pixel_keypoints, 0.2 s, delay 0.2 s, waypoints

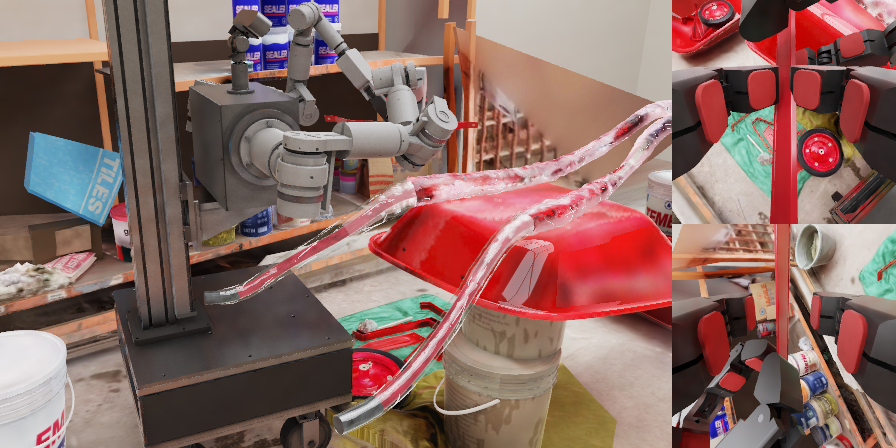R 263 -305 2023, 17 15 98, -10 99 -13, 79. L 212 -309 2025, 64 76 11, -24 33 -91, 2. Base. Head 0 38. Camera 1218, 0 -94 -34

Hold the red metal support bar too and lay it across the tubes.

R581338502584337501582377502 L543310500566355502567354498 B500500500 E500501
